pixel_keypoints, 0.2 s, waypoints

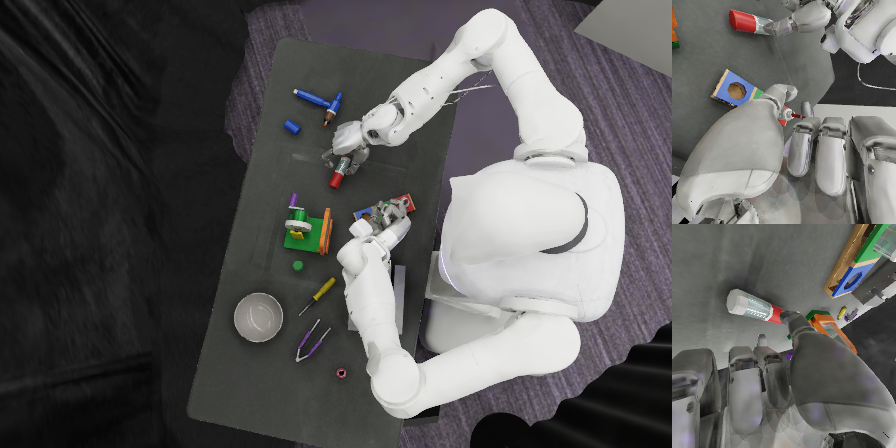R 13 -167 1415, -14 50 85, 91 41 -8, 41, tips -53 -64 200, -52 -114 198, -28 -72 101, -7 -73 95, 13 -82 86. L 138 -57 1305, -11 -85 51, 98 -17 -8, 18, tips -45 76 193, -45 102 192, -26 75 101, -7 77 96, 12 80 85. Camera 1402, 0 -21 -98

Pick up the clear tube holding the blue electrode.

R511380514494412514516426513t500500500i500500500m500500500 L558526500559467500542470500t500501500i500500500m500500500
